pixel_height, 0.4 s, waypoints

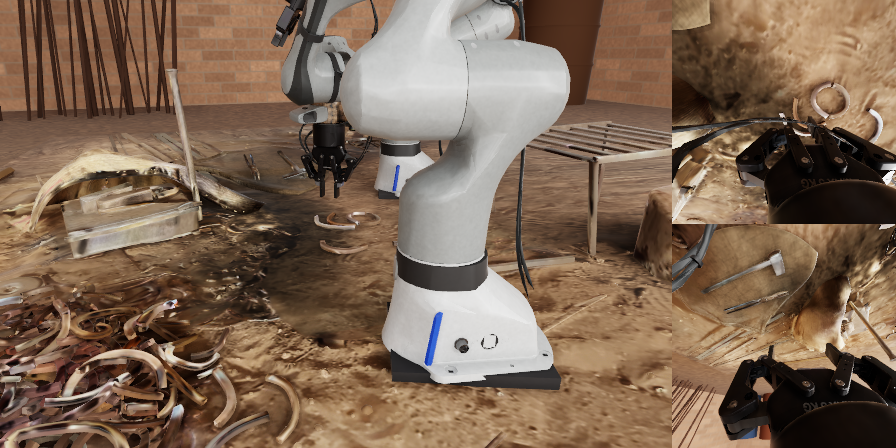R -168 -24 1381, -50 86 2, -4 0 -100, 88. L -17 311 1056, 0 100 0, 94 0 -34, 32. Camera 383, 0 35 94, 100 0 0

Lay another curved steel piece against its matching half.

L332213013500500500499
